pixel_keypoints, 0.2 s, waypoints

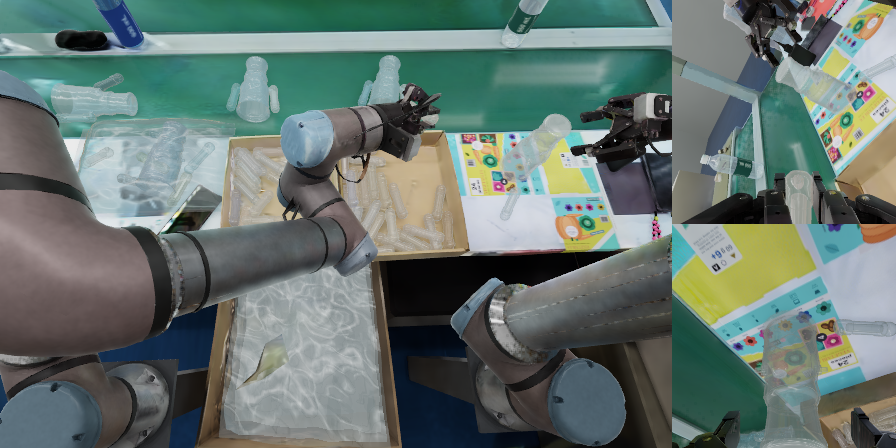R 506 -188 708, -59 -1 81, -45 83 -32, 87. L 183 -209 660, 76 -30 58, -16 77 61, 24. Camera 757, 2 -35 -94

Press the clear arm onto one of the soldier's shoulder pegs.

R773357578713348568699404568 L552353500591349490594334511
